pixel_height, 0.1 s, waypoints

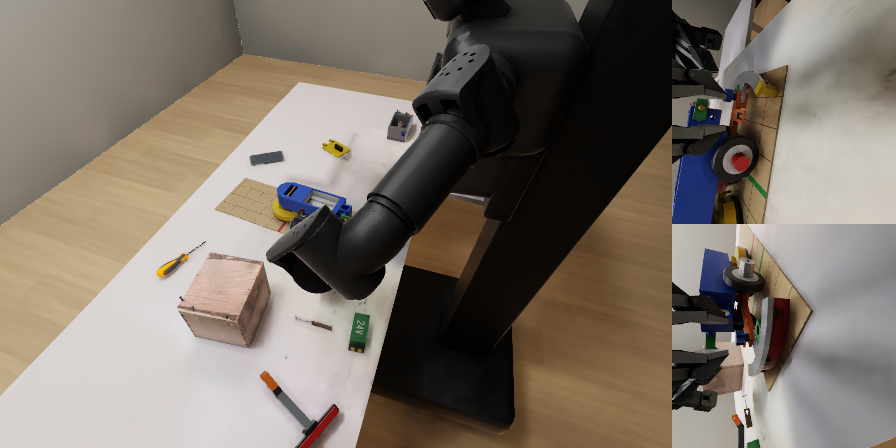R 116 757 769, -78 53 -33, 37 -3 -93, 30. L 5 753 673, 34 67 66, -93 13 34, 30. Camera 851, 0 73 68, 100 0 0

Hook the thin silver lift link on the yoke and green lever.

R372211094500500500499 L340234096501485478500
